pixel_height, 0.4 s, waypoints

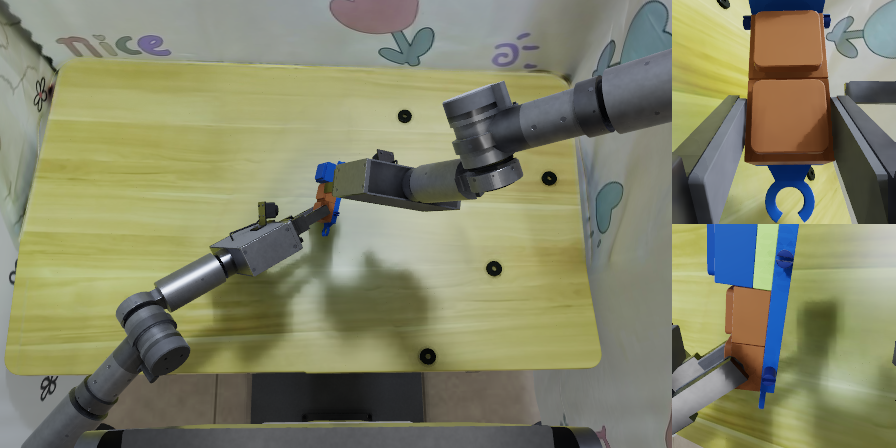R 30 818 325, -46 84 27, 88 47 3, 80. L -32 856 305, 78 26 56, 47 -84 -26, 30. Camera 995, 0 95 32, 100 0 0

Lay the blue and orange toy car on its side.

R344195178492513505500 L316213138500500500488
